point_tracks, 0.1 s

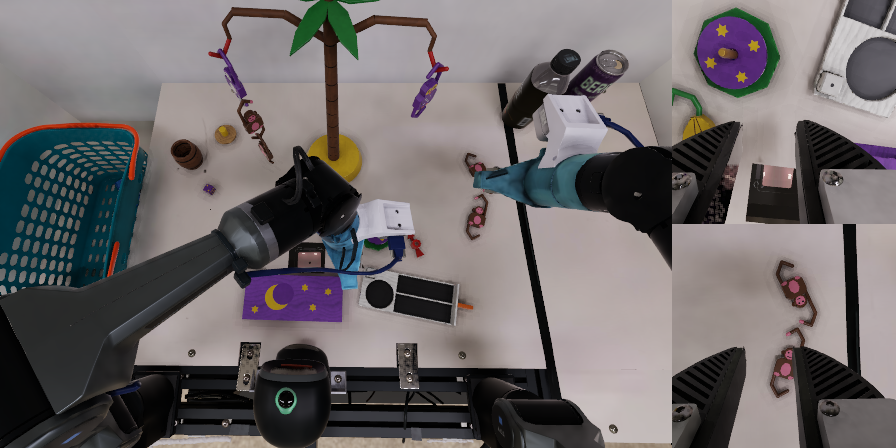R 264 -66 479, 1 -15 99, 100 3 0, 31. L 27 37 540, 18 27 95, 10 95 -29, 34. Camera 583, -1 -28 -96
0: (558.5, 182.9, 0.360)
1: (487.6, 181.3, 0.479)
2: (520.4, 182.3, 0.479)
10: (339.8, 226.8, 0.426)
11: (352.7, 259.8, 0.532)
12: (349.3, 230.1, 0.547)

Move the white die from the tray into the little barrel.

0: (558.5, 182.9, 0.360)
1: (487.5, 181.3, 0.479)
2: (520.6, 182.3, 0.479)
10: (352.2, 247.2, 0.420)
11: (364.4, 277.8, 0.524)
12: (367.5, 248.3, 0.538)
